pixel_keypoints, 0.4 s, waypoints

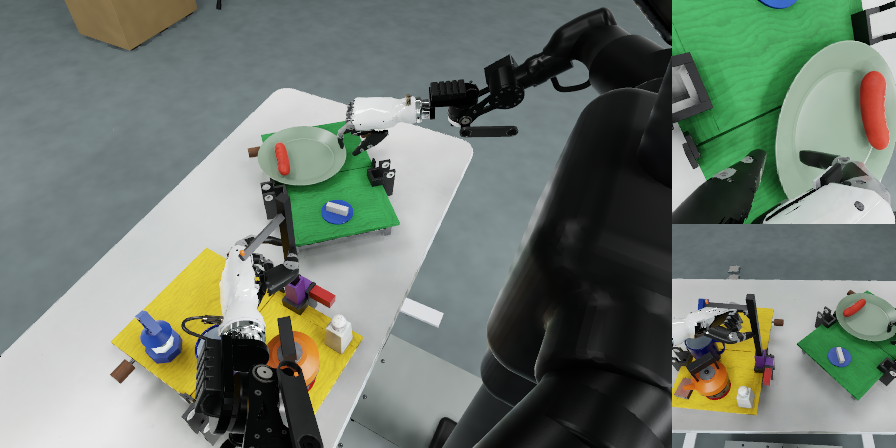R 26 -164 983, -54 64 55, -84 -39 -37, 25, tips -17 119 199, -18 163 215, -29 117 165, -49 121 160, -70 124 156. L -71 32 648, 59 -50 64, -80 -46 39, 14, tips 21 112 205, 22 158 209, 30 114 157, 51 119 153, 72 124 149. Camera 697, 0 -64 -77

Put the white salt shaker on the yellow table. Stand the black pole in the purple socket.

R543325498518394497504383499t500500500i500500500 L393612515447534508458544517t500500500i500500500r500500500
